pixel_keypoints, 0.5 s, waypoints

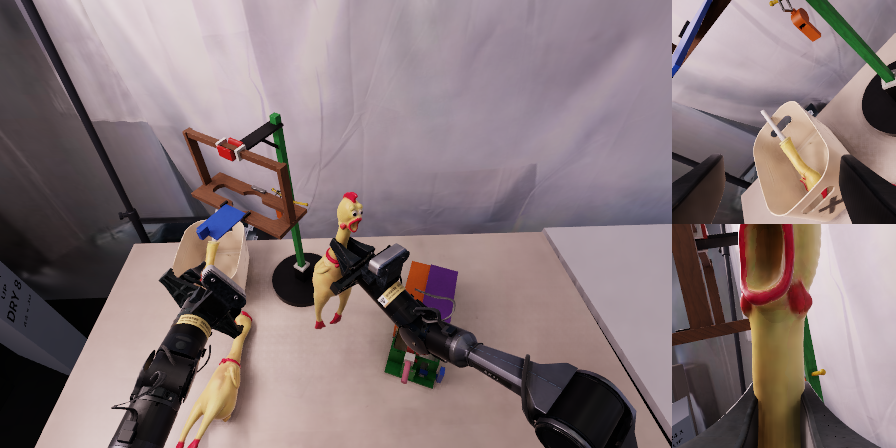R 10 37 696, -65 -68 34, 70 -37 60, 18. L -226 107 660, -3 -42 91, 65 68 34, 69. Camera 894, -2 -70 -71

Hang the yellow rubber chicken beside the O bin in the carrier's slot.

R547595500501531508509525492 L414616797454586726419562779
